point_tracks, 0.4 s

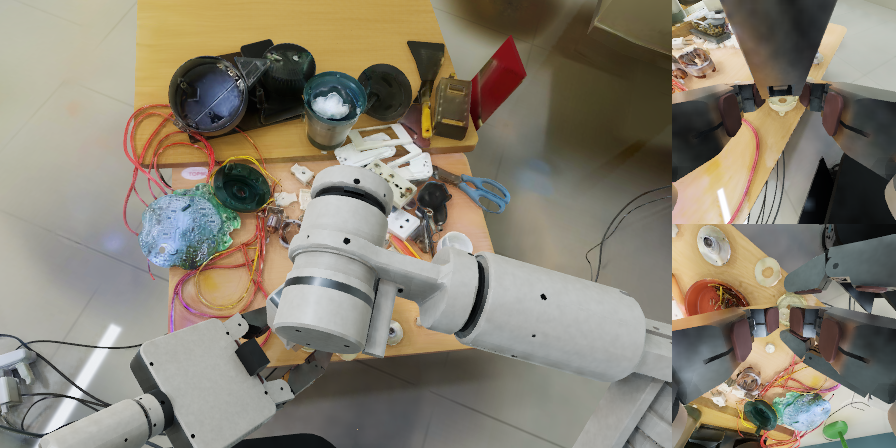R -36 167 783, -11 43 90, -76 55 -36, 22. L -42 180 781, 56 -12 82, 58 76 -28, 59. Base. Camera 813, 12 -43 -90
0: (319.9, 306.2, 0.676)
1: (323.5, 318.4, 0.791)
2: (303.8, 334.2, 0.776)
10: (259.7, 360.6, 0.683)
11: (324.3, 354.9, 0.770)
12: (297.0, 314.7, 0.793)
base: (0.000, 0.000, 0.000)

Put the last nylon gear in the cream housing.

0: (320.2, 306.1, 0.676)
1: (327.7, 314.9, 0.795)
2: (299.8, 337.6, 0.773)
10: (259.8, 360.6, 0.683)
11: (324.3, 354.8, 0.770)
12: (297.0, 314.8, 0.793)
